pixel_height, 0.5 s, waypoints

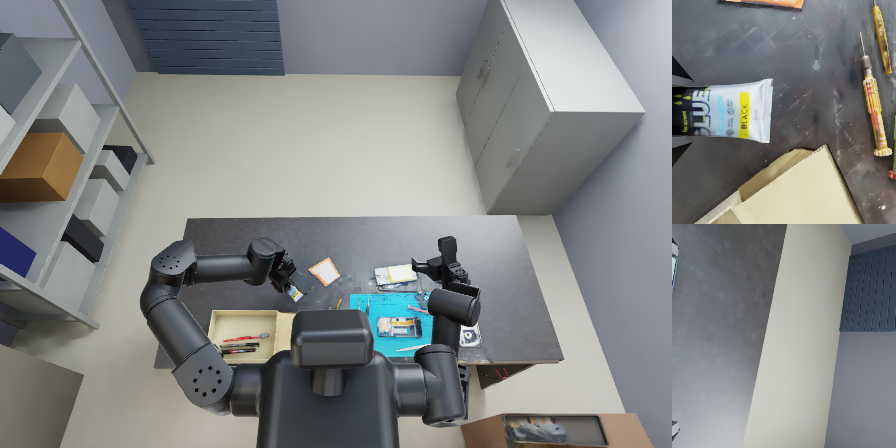R 321 1110 592, -23 57 79, 96 -1 29, 107. L -162 1241 537, 0 100 1, -63 1 -78, 35. Camera 1329, 1 84 54, 100 -2 0

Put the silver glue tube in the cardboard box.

L249315100499429499465
